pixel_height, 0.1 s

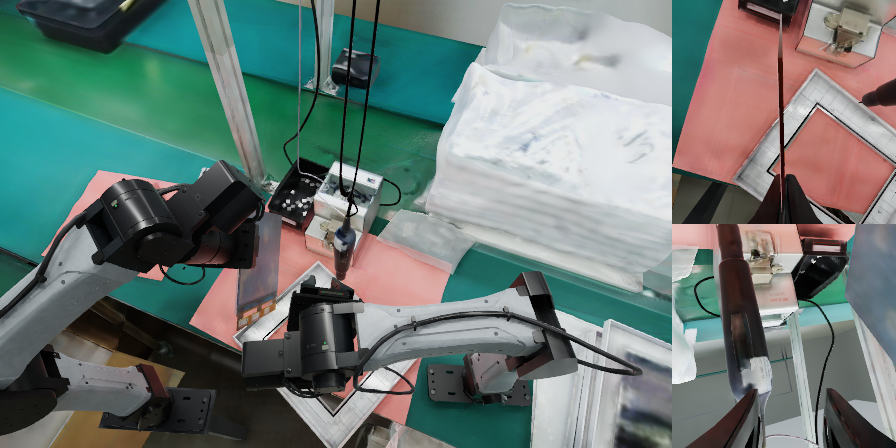R -21 592 249, -7 56 82, -98 -19 5, 33. L -149 551 296, 15 89 42, 99 -10 -12, 2. Camera 858, 0 85 52, 100 0 0

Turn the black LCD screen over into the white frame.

R302283266511488483499 L254221322527477497498
